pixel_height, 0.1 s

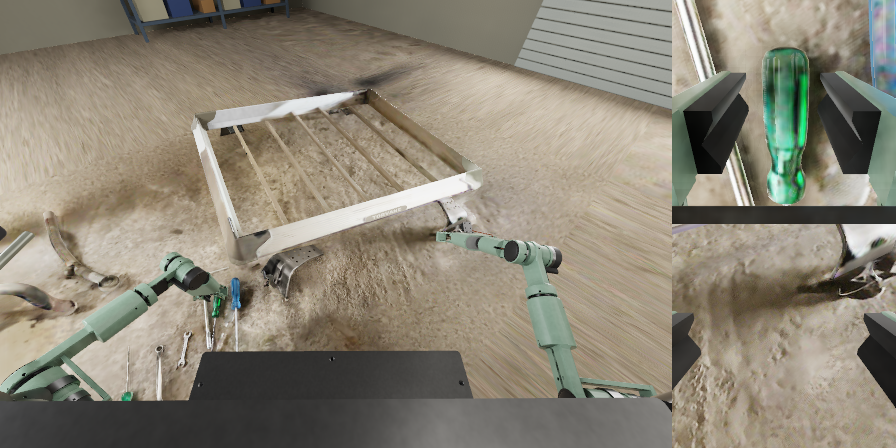R 419 744 621, -2 69 72, 100 5 -1, 75. L -431 921 468, -3 98 20, 99 0 16, 38. Base. Camera 957, 1 74 67, 100 -1 0

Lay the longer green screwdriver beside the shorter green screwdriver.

R451235212500500500500 L217298024500501500498 B500500500
